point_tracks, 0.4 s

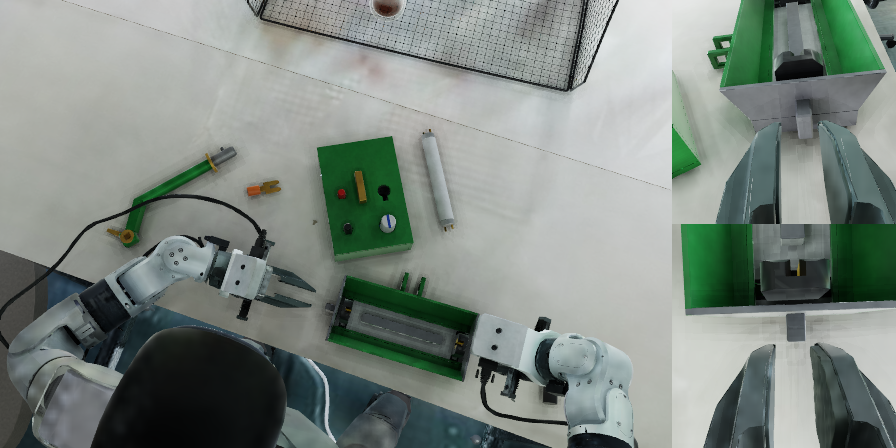R 198 168 829, -45 11 89, 31 -91 27, 17. L -41 96 849, 93 32 20, -30 95 -13, 16. Camera 889, -1 -28 -96
0: (557.9, 360.1, 0.722)
1: (484.8, 366.8, 0.824)
2: (491.9, 339.2, 0.834)
10: (218.7, 269.0, 0.826)
11: (301.3, 309.2, 0.847)
12: (309.5, 283.3, 0.852)

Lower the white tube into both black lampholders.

0: (557.8, 369.3, 0.704)
1: (479.4, 336.2, 0.805)
2: (498.0, 314.2, 0.809)
10: (205.3, 246.0, 0.788)
11: (296.0, 277.0, 0.817)
12: (302.8, 254.7, 0.800)
